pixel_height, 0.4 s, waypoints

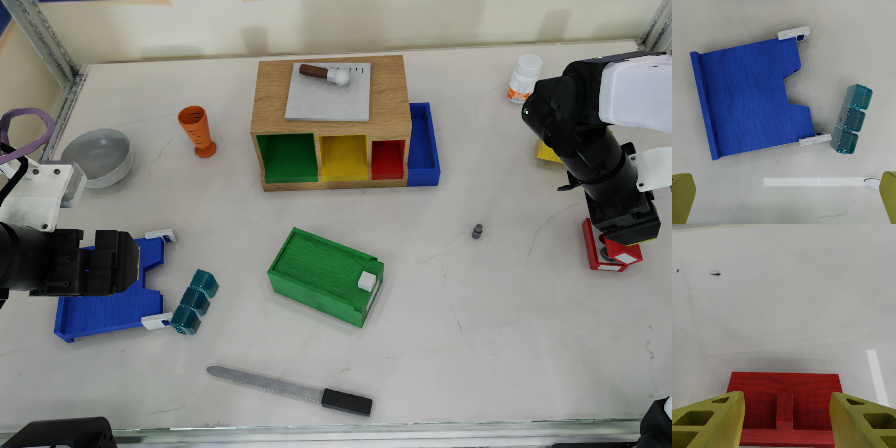R 373 535 343, 66 75 -8, -10 -1 -99, 41. L -303 438 238, -4 91 41, 100 4 0, 93. Camera 619, -4 84 54, 100 5 0

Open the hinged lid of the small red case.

R630224067501501500501 L079265181
